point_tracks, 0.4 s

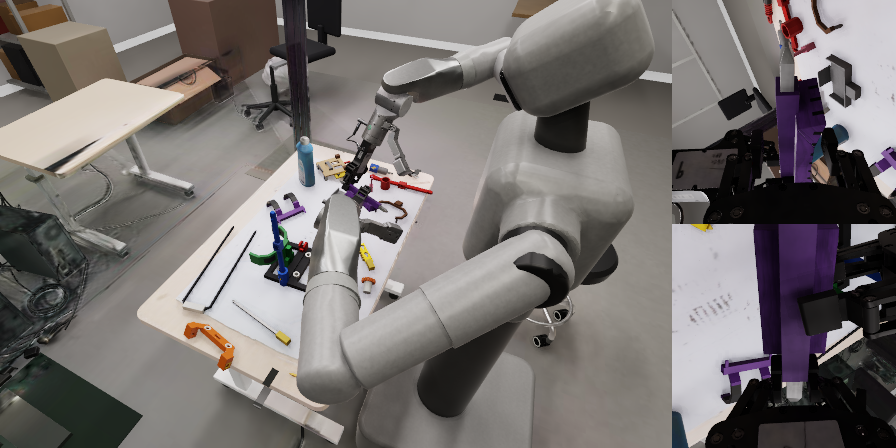R 35 -108 1026, -42 83 37, -50 13 -86, 18. L 72 -67 991, 29 -26 92, -43 83 37, 45. Camera 844, 0 -72 -69
0: (368.1, 146.8, 0.981)
1: (351.7, 185.2, 1.042)
2: (345.4, 185.8, 1.009)
10: (351.1, 209.2, 0.880)
11: (357.1, 209.4, 1.003)
12: (367.9, 189.0, 0.979)

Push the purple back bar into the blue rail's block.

0: (368.0, 146.8, 0.981)
1: (350.2, 185.4, 1.034)
2: (346.9, 185.7, 1.017)
10: (352.0, 208.8, 0.890)
11: (361.5, 202.1, 1.004)
12: (364.8, 195.9, 0.997)
